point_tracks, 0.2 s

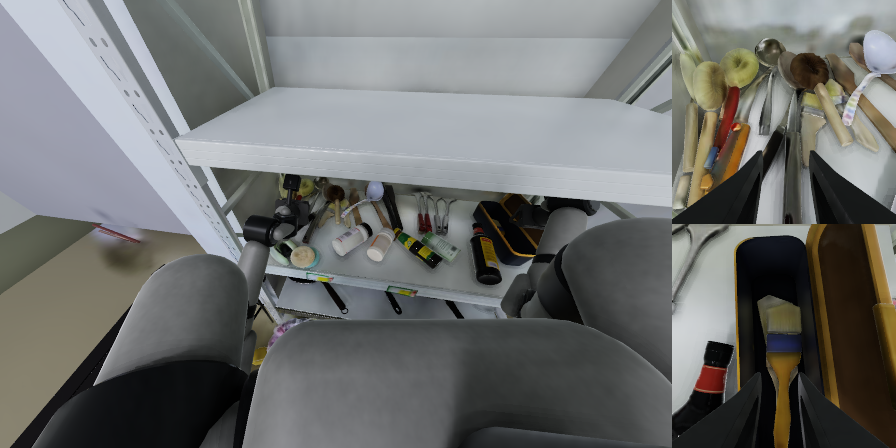R 619 -13 642, 11 11 99, 98 12 -13, 27. L -113 -61 636, 21 -31 93, 97 17 -16, 34. Base. Camera 563, 0 -70 -72
0: (553.1, 214.5, 0.524)
1: (509.5, 219.4, 0.645)
2: (524.6, 221.1, 0.639)
10: (286.7, 215.5, 0.524)
11: (310.2, 207.1, 0.631)
12: (295.2, 204.7, 0.640)
base: (0.000, 0.000, 0.000)

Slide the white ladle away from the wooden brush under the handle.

0: (553.0, 214.5, 0.524)
1: (509.3, 219.4, 0.645)
2: (524.8, 221.1, 0.639)
10: (292.0, 211.2, 0.535)
11: (315.4, 204.8, 0.641)
12: (300.7, 201.8, 0.651)
